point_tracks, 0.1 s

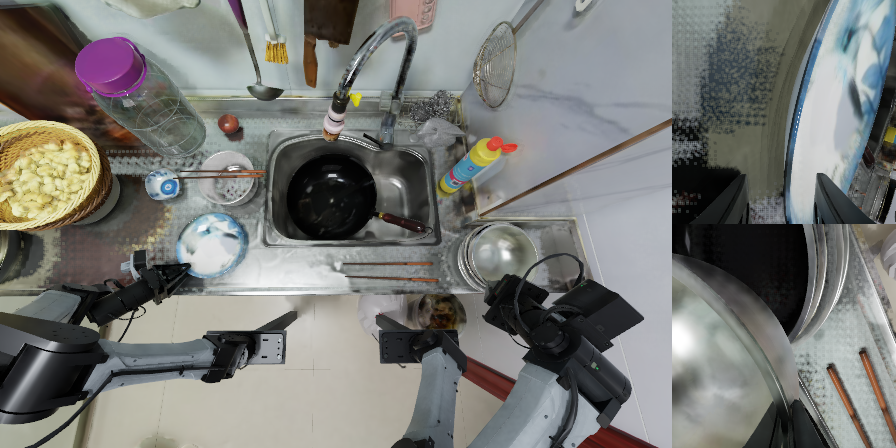R 341 134 528, 16 -20 97, -42 87 25, 5. L -413 126 665, 58 -39 71, 42 -61 -67, 32. Camera 704, 1 -25 -97
0: (526.6, 317.3, 0.411)
1: (496.7, 281.1, 0.525)
2: (490.0, 290.5, 0.531)
10: (133.0, 296.4, 0.580)
11: (184.8, 265.5, 0.648)
12: (184.8, 274.7, 0.683)

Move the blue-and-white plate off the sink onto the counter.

0: (509.4, 322.7, 0.396)
1: (472.2, 281.0, 0.509)
2: (467.2, 288.9, 0.514)
10: (133.4, 297.2, 0.579)
11: (184.2, 264.5, 0.644)
12: (184.8, 274.0, 0.682)
